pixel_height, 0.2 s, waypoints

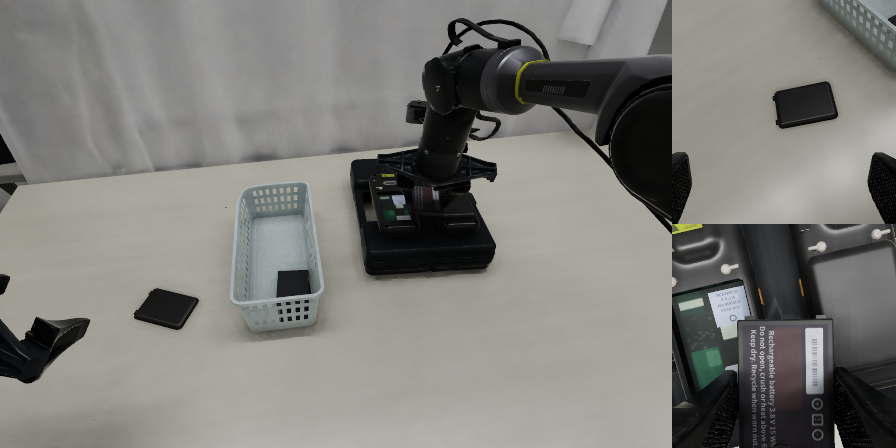R 142 390 477, 4 96 27, 99 0 -14, 50. L -314 344 239, 14 69 71, 90 20 -38, 99. Camera 516, 0 69 73, 100 0 0

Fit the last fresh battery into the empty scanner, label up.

R415191126500487501493 L034307171500500500501
